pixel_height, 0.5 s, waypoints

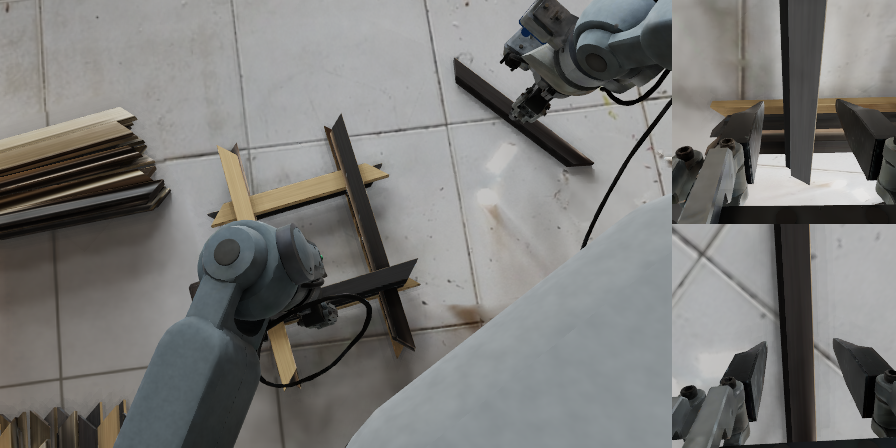R 271 1136 454, -14 98 11, 64 0 77, 45. L -11 1077 168, 25 97 7, -29 0 96, 47. Camera 1188, 0 97 24, 100 0 0

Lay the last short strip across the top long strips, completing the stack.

R523105052500500500501 L326292121500500500502
